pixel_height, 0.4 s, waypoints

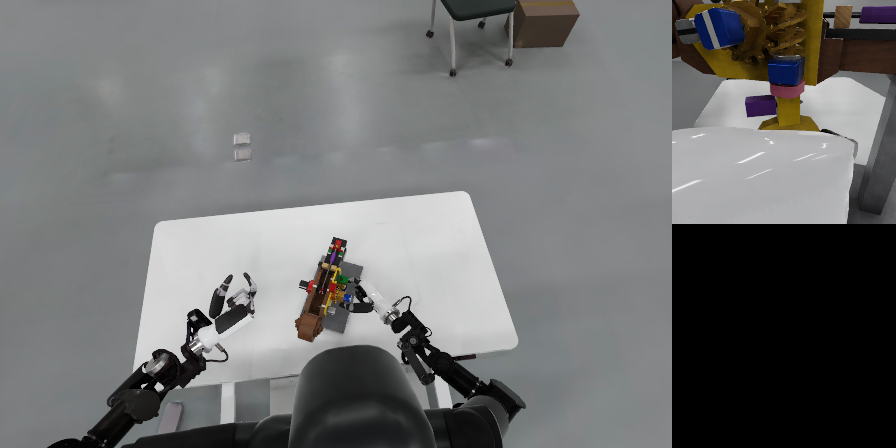R -5 1096 385, -100 9 3, 2 -1 100, 58, tips -62 122 187, -69 194 196, -55 135 143, -77 133 138, -98 136 136. L -243 813 331, 1 -58 82, 88 40 27, 24, tips 25 135 191, 31 178 202, 30 137 150, 52 135 148, 72 138 148. Camera 1229, -2 87 50, 100 2 0

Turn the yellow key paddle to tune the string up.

R341295132501527512482t500500500i500500500 L238276416500500500503t500501499i500500500
